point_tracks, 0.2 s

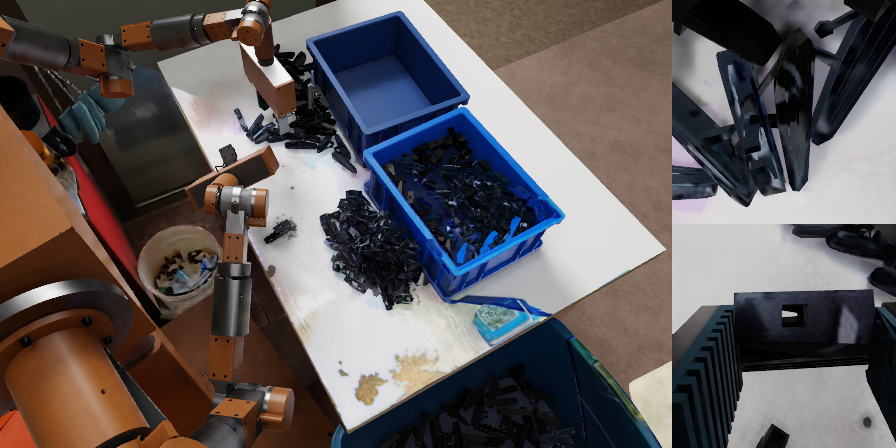R -187 -120 1091, 0 -29 96, 90 -41 -13, 35. L -145 -253 1231, -1 51 86, 53 73 -43, 88. Camera 988, 0 -52 -86
0: (233.7, 177.7, 0.976)
1: (233.0, 171.2, 1.095)
2: (256.5, 159.9, 1.088)
10: (267.9, 75.4, 1.128)
11: (284.7, 129.7, 1.208)
12: (262.1, 99.9, 1.254)

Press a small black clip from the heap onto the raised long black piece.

0: (236.0, 177.5, 0.974)
1: (236.9, 170.0, 1.092)
2: (255.8, 161.3, 1.087)
